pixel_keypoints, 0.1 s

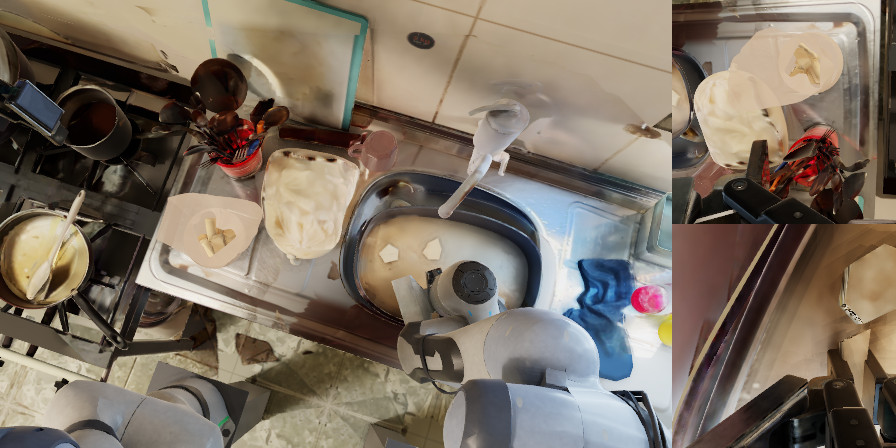R 215 169 1236, 0 23 97, -30 -93 22, 10. L -370 -113 718, 19 38 91, -93 -24 30, 88. Camera 1368, 0 -23 -97

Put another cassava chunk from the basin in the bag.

R612610491603625493600612491 L134275500168351500236376500
